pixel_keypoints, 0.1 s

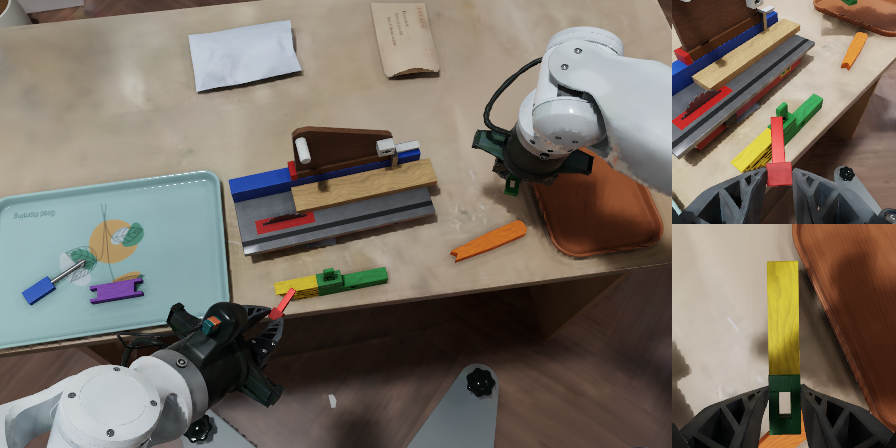R 248 -60 848, 4 27 96, 96 25 -11, 17. L -78 113 713, 48 -25 84, 78 56 -28, 14. Camera 824, 0 -43 -90

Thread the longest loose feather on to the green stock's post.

R685410462650457465664457470 L365714500439653503427636497
